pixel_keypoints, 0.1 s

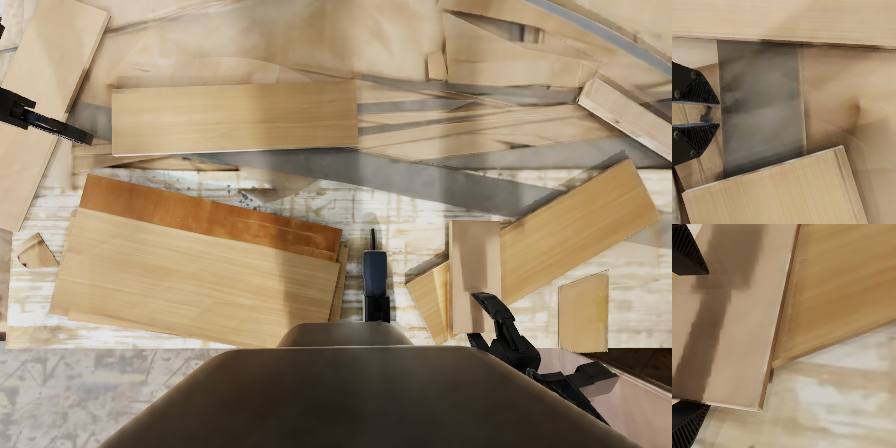R 313 194 555, -7 -41 91, 10 91 41, 103. L -587 -199 545, 0 5 100, 96 26 -2, 17. Camera 561, 2 -5 -100

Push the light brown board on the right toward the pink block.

R659660502629564496621625501 L149319408237368428229363429
